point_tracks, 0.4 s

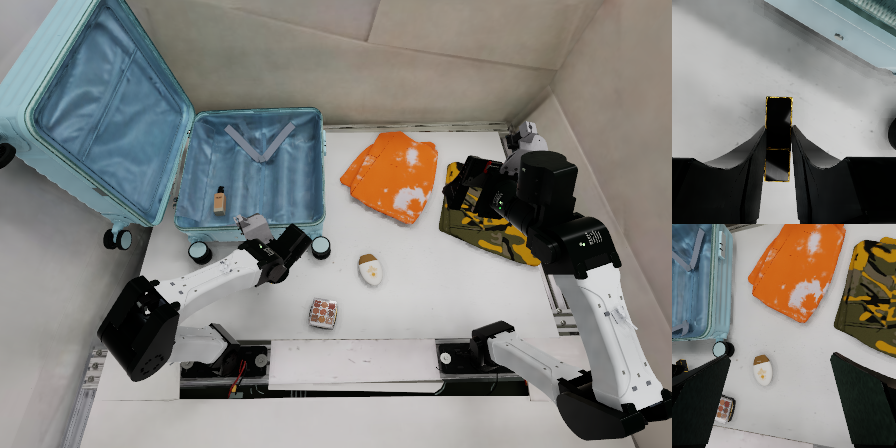R 264 -65 724, -20 -50 84, 95 10 28, 95. L -179 107 952, -35 -11 93, 86 -43 27, 22. Camera 941, -1 -51 -86
0: (504.8, 221.4, 0.623)
1: (443.9, 187.6, 0.708)
2: (493.6, 194.8, 0.740)
10: (276.1, 276.5, 0.841)
11: (274.3, 261.4, 0.958)
12: (259.7, 268.8, 0.947)

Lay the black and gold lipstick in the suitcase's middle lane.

0: (504.8, 221.4, 0.623)
1: (443.8, 187.6, 0.708)
2: (493.6, 194.7, 0.740)
10: (276.4, 276.1, 0.842)
11: (271.5, 261.9, 0.956)
12: (262.4, 266.6, 0.949)
